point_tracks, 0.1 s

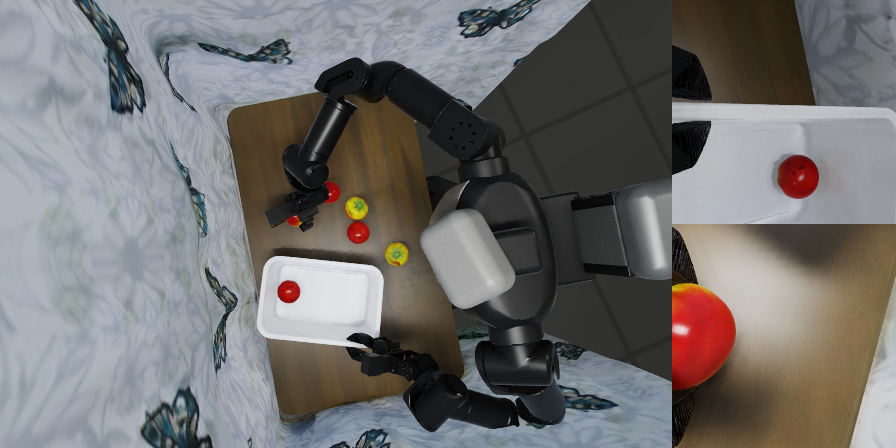R -132 -27 1426, -27 19 95, -47 -88 4, 69. L 39 343 1260, -67 -4 75, 11 -99 5, 15. Camera 1444, 0 -5 -100
0: (302.6, 207.2, 1.312)
1: (301.9, 227.7, 1.424)
2: (289.0, 203.5, 1.428)
10: (380.5, 354.0, 1.171)
11: (350.3, 337.0, 1.261)
12: (349.0, 349.3, 1.259)

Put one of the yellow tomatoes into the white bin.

0: (303.2, 207.8, 1.285)
1: (301.5, 227.0, 1.397)
2: (290.3, 206.1, 1.401)
10: (380.5, 354.0, 1.171)
11: (350.2, 338.2, 1.261)
12: (349.1, 348.2, 1.260)
